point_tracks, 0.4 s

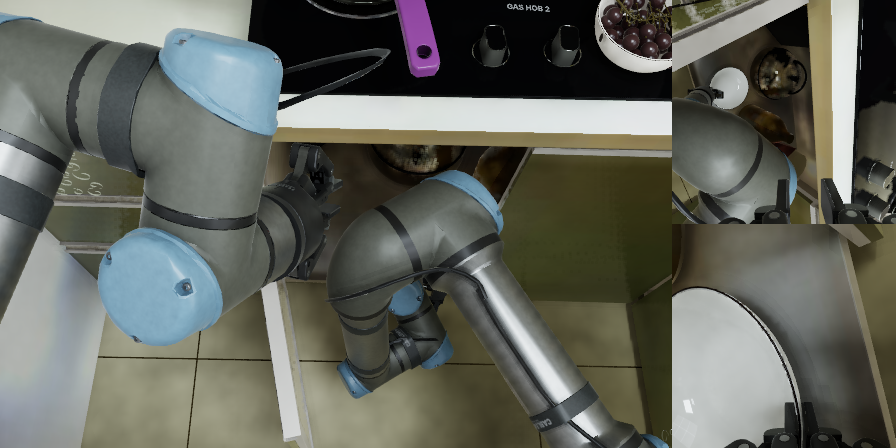R 168 86 1458, 17 -13 98, -25 95 17, 6. L -8 -29 673, 33 -24 91, 10 -95 -29, 24. Camera 694, 0 -41 -91
0: (405.5, 271.4, 1.341)
1: (410.0, 255.6, 1.456)
2: (407.0, 266.0, 1.460)
10: (283.5, 223.8, 0.564)
11: (330.8, 176.7, 0.667)
12: (326.9, 216.2, 0.680)

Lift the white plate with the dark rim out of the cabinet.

0: (403.9, 276.4, 1.323)
1: (406.7, 260.6, 1.439)
2: (404.6, 268.9, 1.443)
10: (283.7, 224.0, 0.564)
11: (330.8, 177.0, 0.667)
12: (327.0, 216.2, 0.679)
